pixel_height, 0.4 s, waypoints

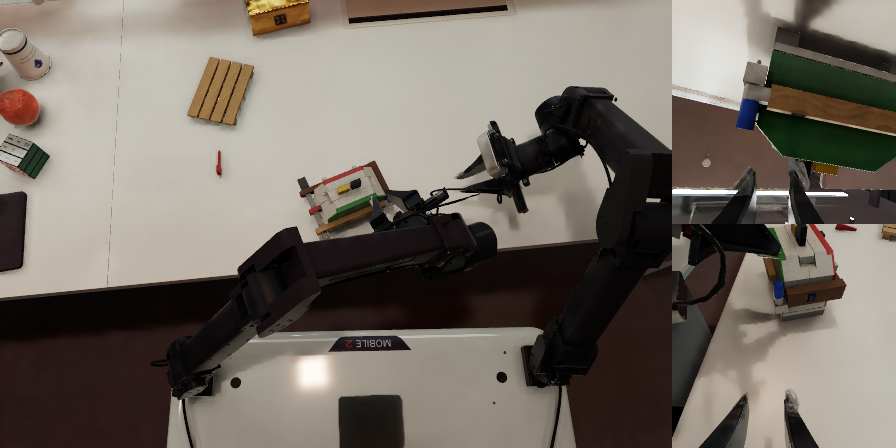R 231 807 359, -83 52 -17, -20 0 98, 21. L 77 788 319, -37 54 76, -82 18 -53, 22. Camera 902, 0 95 33, 100 1 0

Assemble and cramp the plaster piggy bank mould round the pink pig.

R466182095500500500501 L345184143509468453501
